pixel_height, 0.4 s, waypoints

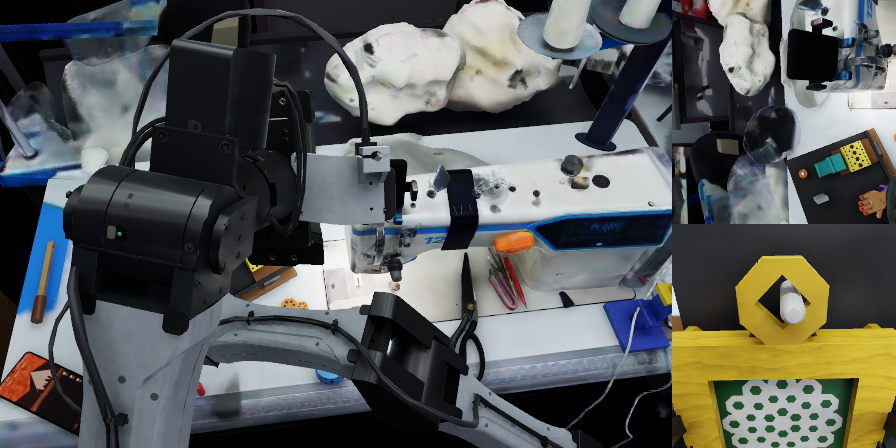R -277 733 381, -41 66 63, 83 -1 55, 84. L -28 393 339, 30 64 71, 6 73 -68, 98. Camera 820, 0 81 58, 100 0 0

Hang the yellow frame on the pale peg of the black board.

R154302083501500500513 L306172428499500499501
